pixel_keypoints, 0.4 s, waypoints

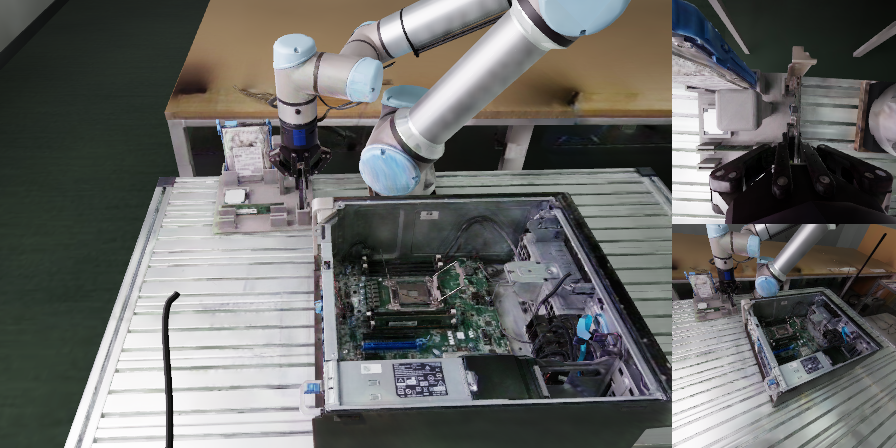R -74 -89 1162, 0 71 70, 99 -7 8, 16. Camera 764, 0 -75 -66

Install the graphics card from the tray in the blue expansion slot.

R462264391460348400469346400
